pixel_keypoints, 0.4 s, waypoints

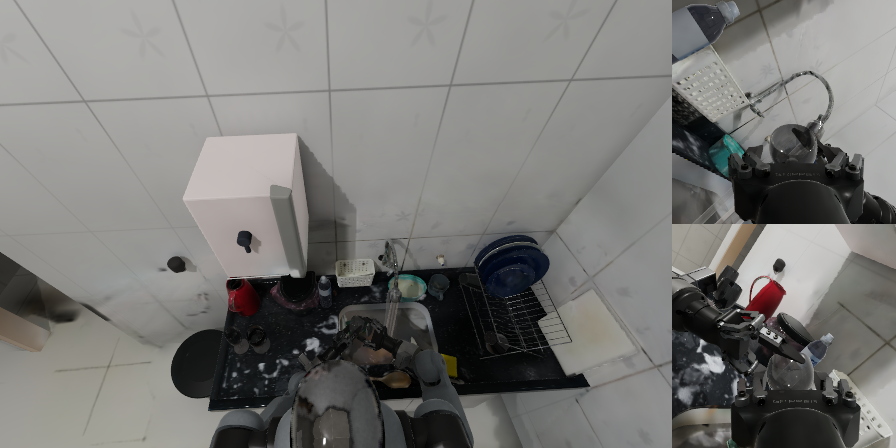R 79 384 1153, -76 -27 59, 32 -95 -3, 62. L 81 382 1155, 68 -69 25, 22 -13 -97, 84. Camera 1326, -2 -64 -77

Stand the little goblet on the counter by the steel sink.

R547674500518659500523641500 L500685501523649528520646476
